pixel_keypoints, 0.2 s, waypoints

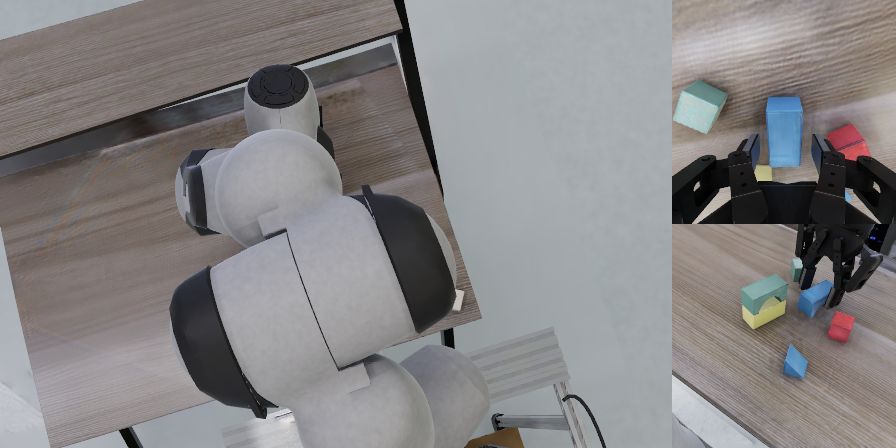R -57 -20 1358, 2 42 91, 100 -4 -1, 47. Camera 1364, 0 -20 -98

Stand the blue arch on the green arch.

R455420501436477501483474503
